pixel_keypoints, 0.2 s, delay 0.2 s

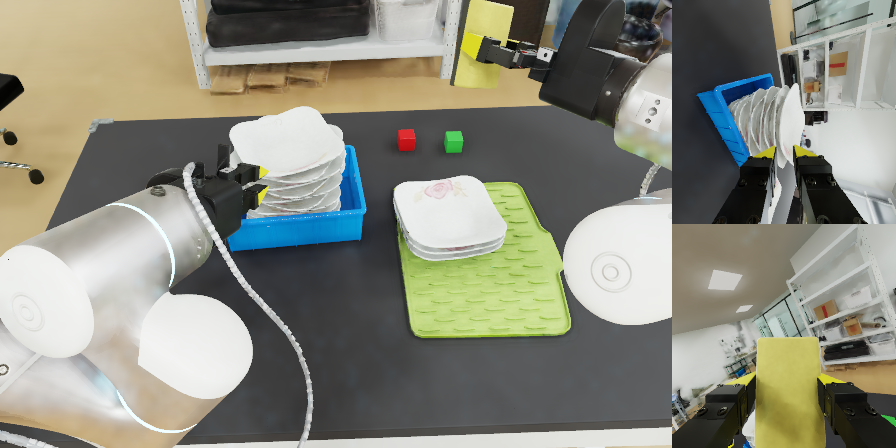R 183 -211 676, -65 -48 59, 72 -15 68, 56. L -107 -53 768, 34 -33 88, 12 -91 -39, 17. Camera 686, -3 -70 -71

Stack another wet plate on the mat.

R742287500644237521659239480 L371473516418418516416451513
